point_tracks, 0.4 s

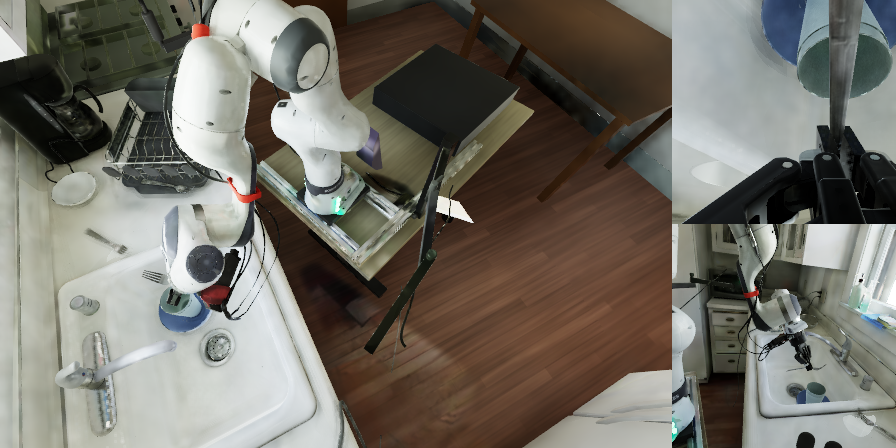R -430 161 862, -54 26 80, -21 88 -42, 9. Camera 904, 0 -48 -87
0: (185.3, 277.7, 0.766)
1: (180.3, 278.0, 0.868)
2: (175.8, 288.3, 0.856)

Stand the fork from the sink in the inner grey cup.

0: (177.9, 289.7, 0.774)
1: (159.4, 280.9, 0.854)
2: (155.7, 287.9, 0.846)
